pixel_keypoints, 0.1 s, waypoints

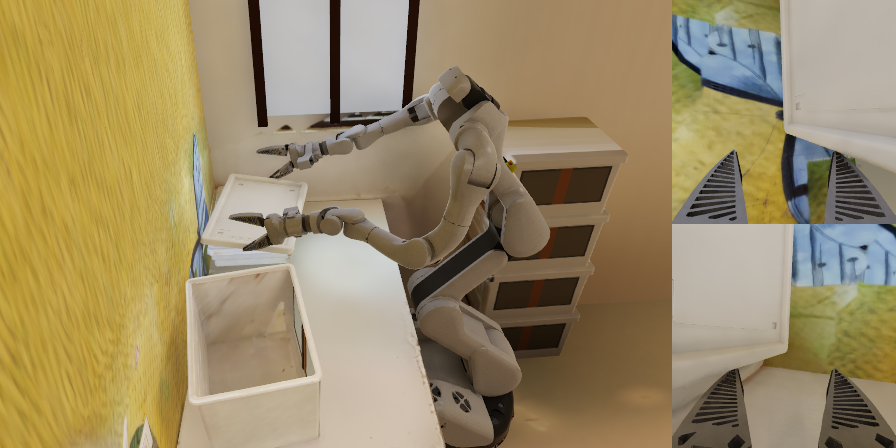R -286 -236 2374, -96 24 16, -29 -78 -55, 118. L -325 31 1980, -95 13 30, 27 82 50, 119. Camera 1377, 0 -83 -56

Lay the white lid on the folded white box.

R457407514435442513422396511 L437507527413534527399489530
